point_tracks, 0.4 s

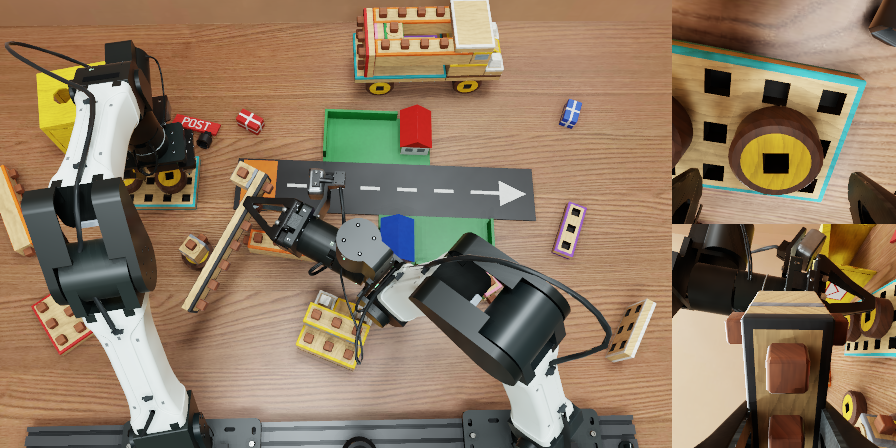R -119 -25 824, -88 -46 15, 7 20 98, 31. L -281 -89 933, 0 34 94, 98 -16 6, 74. Camera 908, 1 -34 -94
0: (326.0, 244.6, 0.805)
1: (250.4, 202.6, 0.799)
2: (257.8, 210.5, 0.849)
10: (142.8, 135.0, 0.820)
11: (194.5, 165.8, 0.936)
12: (137.3, 174.7, 0.930)

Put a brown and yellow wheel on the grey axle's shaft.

0: (326.0, 244.5, 0.805)
1: (251.3, 203.6, 0.805)
2: (256.9, 209.5, 0.842)
10: (146.8, 141.4, 0.835)
11: (197.1, 171.5, 0.951)
12: (140.9, 179.9, 0.945)
